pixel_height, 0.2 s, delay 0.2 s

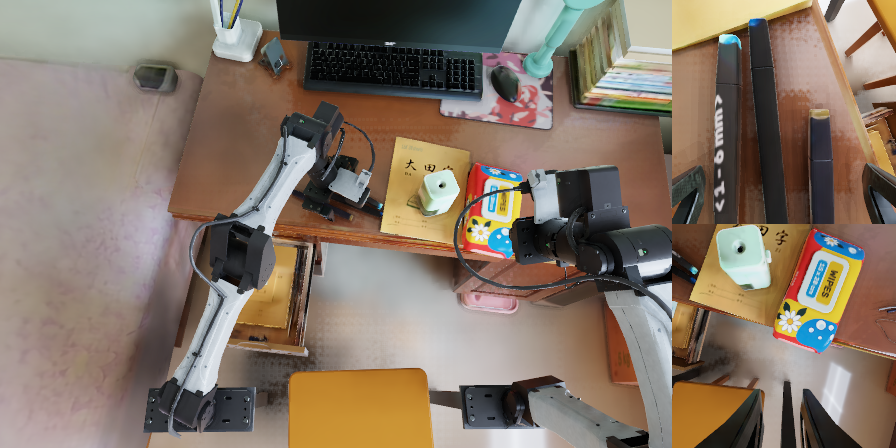R 309 673 236, -7 91 42, 99 1 15, 26. L 12 892 396, 36 92 -16, -46 3 -89, 97. Camera 921, 0 94 35, 100 0 0

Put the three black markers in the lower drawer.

R522233247500500500499 L342199016503498502501
